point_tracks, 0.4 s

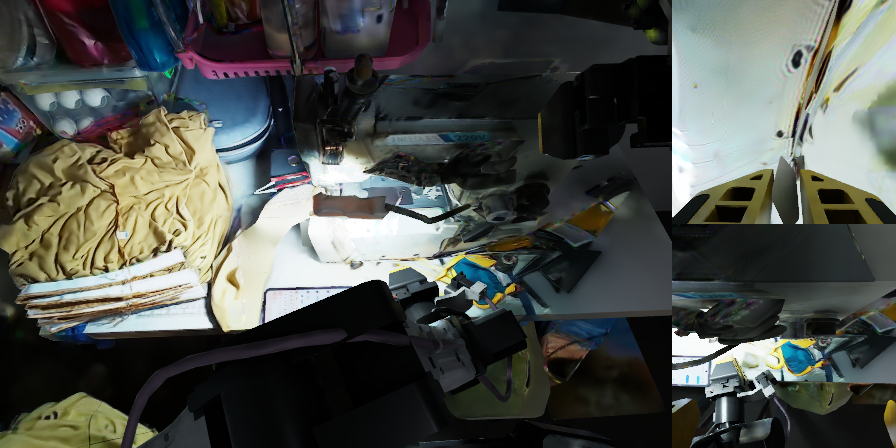R 249 -82 346, -6 2 100, 100 -4 6, 94. L 105 92 633, -21 -51 83, 19 82 54, 12. Camera 649, 3 -50 -87
0: (765.7, 81.8, 0.226)
1: (549.2, 135.4, 0.343)
2: (669.0, 131.5, 0.349)
10: (429.2, 332.8, 0.533)
11: (400.0, 286.2, 0.642)
12: (398.0, 271.8, 0.625)

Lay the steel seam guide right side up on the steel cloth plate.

0: (765.9, 81.8, 0.226)
1: (549.2, 135.2, 0.343)
2: (669.1, 131.5, 0.349)
10: (430.2, 336.1, 0.544)
11: (390.3, 289.5, 0.645)
12: (399.4, 277.4, 0.637)
